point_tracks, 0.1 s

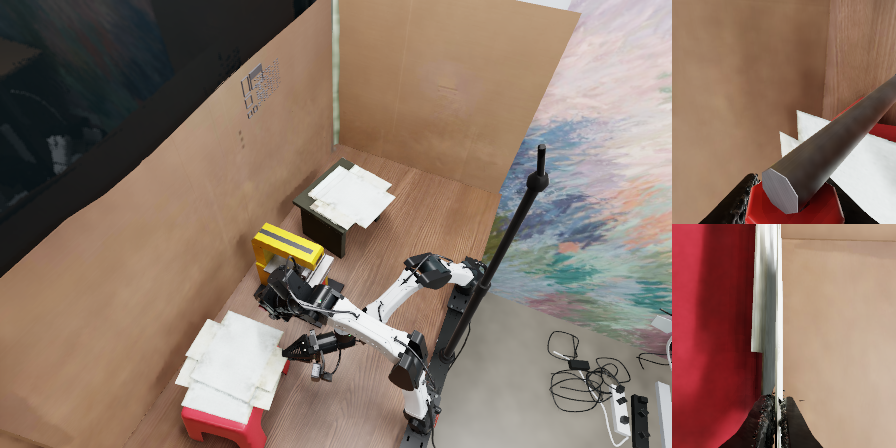R -143 368 1174, -96 22 -16, 0 -60 -80, 2. L -201 210 1142, -68 12 72, 58 69 43, 29. Camera 1367, 0 -61 -79
0: (326.5, 342.8, 1.194)
1: (285.8, 355.4, 1.183)
2: (285.1, 352.7, 1.165)
10: (289.1, 301.1, 1.056)
11: (268.5, 305.9, 1.153)
12: (256.9, 294.9, 1.131)

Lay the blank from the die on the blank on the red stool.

0: (323.3, 343.6, 1.201)
1: (283.0, 356.4, 1.189)
2: (282.2, 353.9, 1.173)
10: (289.1, 301.1, 1.056)
11: (268.4, 305.8, 1.152)
12: (257.0, 295.0, 1.132)
